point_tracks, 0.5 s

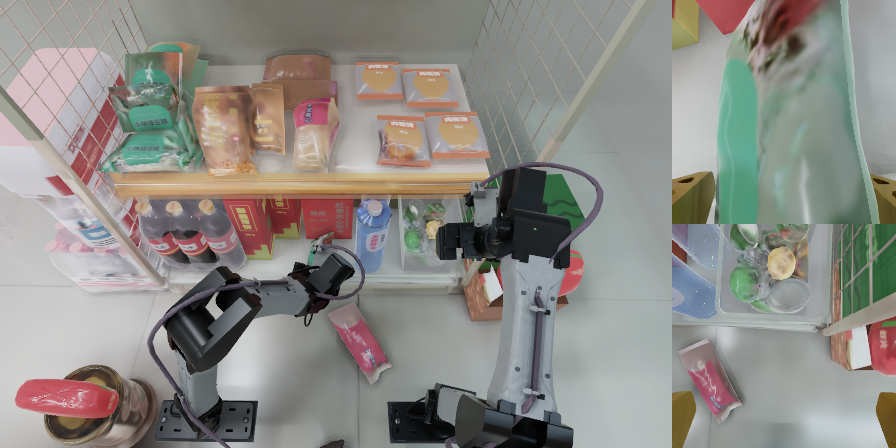R 261 37 724, 0 9 100, 100 -2 1, 93. L -52 131 1002, -6 -15 99, 96 25 9, 71. Camera 1048, -1 -55 -83
0: (499.1, 240.4, 0.604)
1: (442.6, 244.1, 0.723)
2: (501.4, 242.8, 0.724)
10: (316.8, 288.0, 0.884)
11: (333.0, 277.5, 1.007)
12: (299.9, 269.5, 0.998)

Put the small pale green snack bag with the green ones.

0: (499.0, 240.2, 0.605)
1: (442.3, 244.1, 0.724)
2: (501.5, 242.8, 0.725)
10: (317.5, 283.4, 0.886)
11: (330.9, 272.7, 1.007)
12: (305.4, 266.5, 1.003)
